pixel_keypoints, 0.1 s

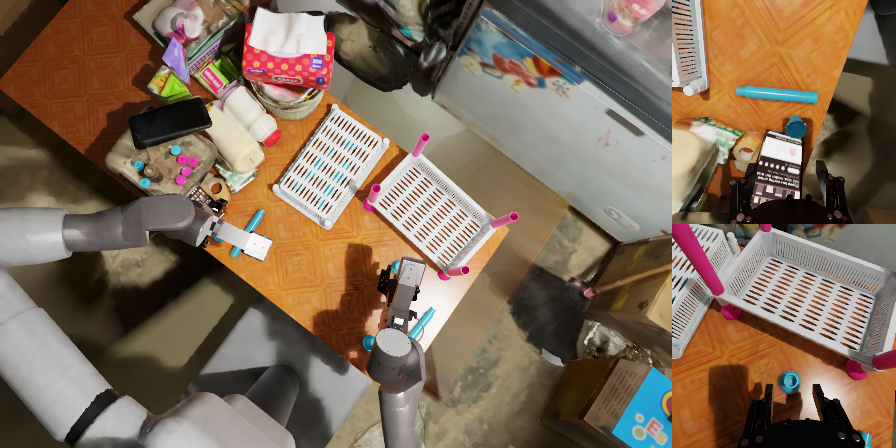R 146 114 1068, 18 -50 85, 96 29 -4, 46. L -268 -1 1032, -7 6 100, -42 90 -8, 70. Camera 1150, 0 -14 -99

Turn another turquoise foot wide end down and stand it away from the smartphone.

R560625500549567500578582500 L380515535370535528394487529
